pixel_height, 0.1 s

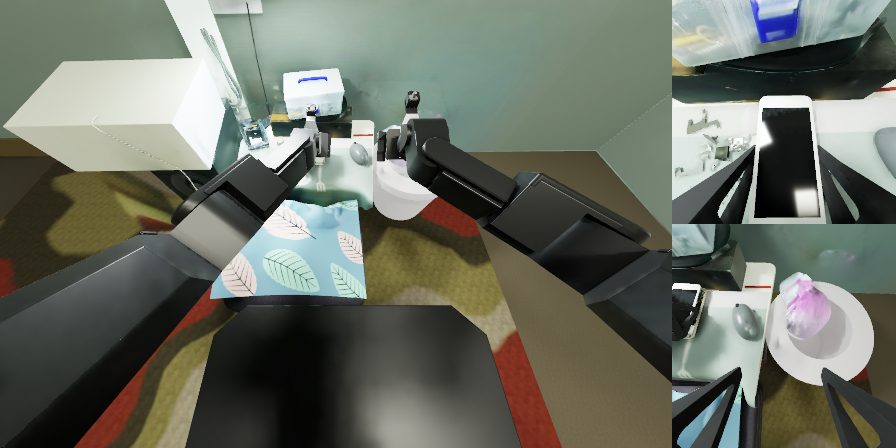R 163 393 449, 1 77 64, 100 0 -1, 89. L -74 488 578, 4 71 71, 100 1 -6, 66. Base. Camera 514, -1 87 50, 100 1 0

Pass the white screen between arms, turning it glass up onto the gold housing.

R399151121500500500501 L315147026500500500488 B500500500
